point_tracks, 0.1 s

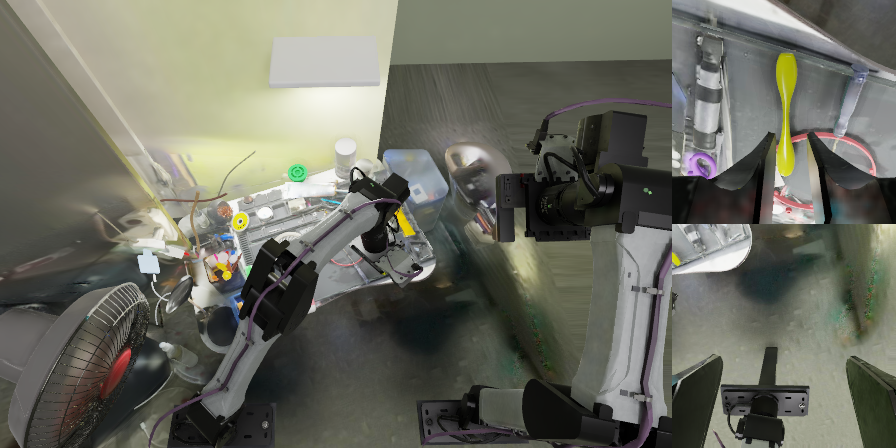R 311 12 623, -1 1 100, 100 -2 1, 87. L 84 76 900, 21 61 76, -77 58 -25, 22. Camera 860, -1 -48 -88
0: (569.5, 231.3, 0.503)
1: (491.7, 231.7, 0.622)
2: (556.0, 230.2, 0.623)
10: (363.1, 225.0, 0.809)
11: (364.4, 260.9, 0.895)
12: (377.4, 250.4, 0.905)

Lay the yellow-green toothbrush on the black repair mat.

0: (569.5, 231.4, 0.503)
1: (491.8, 231.9, 0.622)
2: (556.0, 230.3, 0.623)
10: (364.3, 227.4, 0.820)
11: (366.0, 262.4, 0.907)
12: (379.0, 251.9, 0.917)
